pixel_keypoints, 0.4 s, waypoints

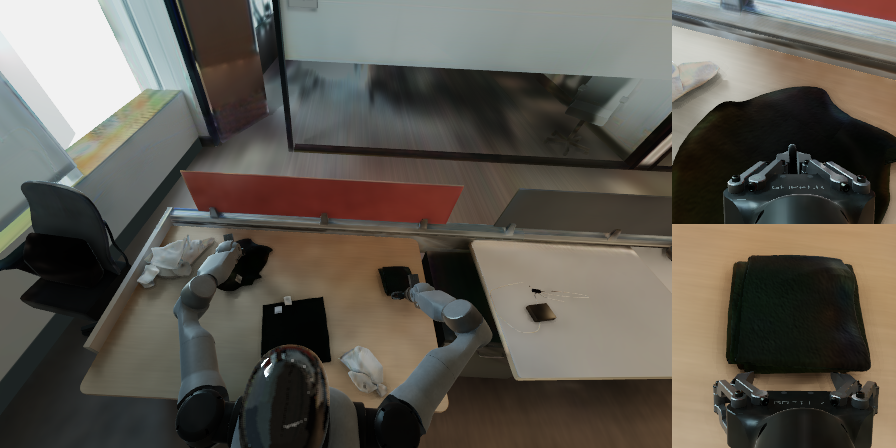R 336 368 1447, -8 25 96, 99 -6 10, 91. L -527 162 1513, -19 13 97, 96 -20 21, 10. Camera 1328, 3 -66 -75

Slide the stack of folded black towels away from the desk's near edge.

R572605500555607501573604499 L400544500409542502398546498
